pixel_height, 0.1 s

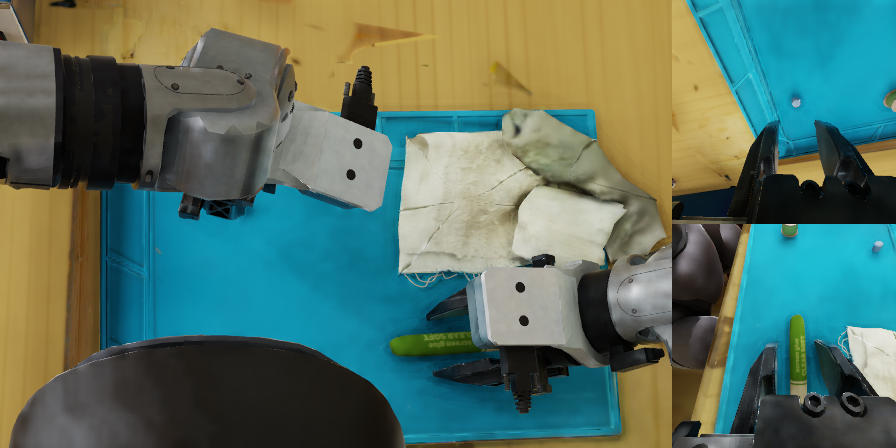R 143 840 150, -72 69 -6, -8 0 100, 34. L 0 801 245, -1 100 -1, -24 -1 -97, 30. Camera 853, 8 96 26, 100 -8 0

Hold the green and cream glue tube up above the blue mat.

R446343014499501499499 L231182052500500500499
